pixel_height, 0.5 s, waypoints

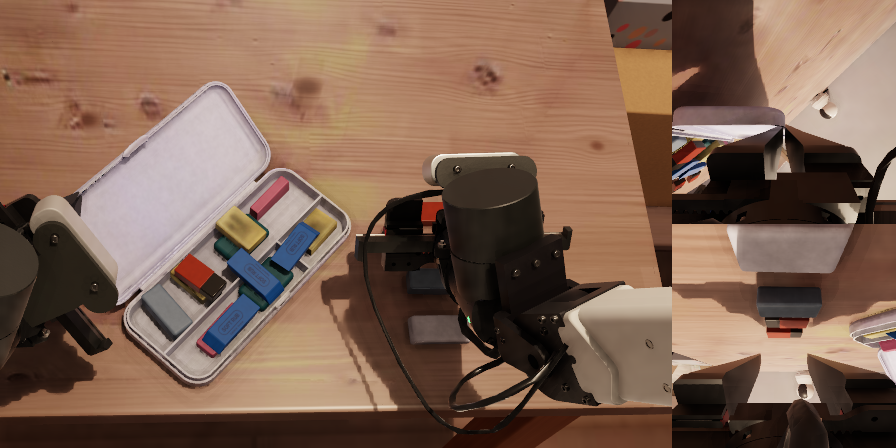R 186 653 365, -6 64 76, -100 0 -8, 49. L -114 622 327, 23 45 86, -60 -63 49, 2. Camera 696, 13 88 46, 99 -15 0

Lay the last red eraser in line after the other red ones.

R442205049500500500501 L068205074500500500498
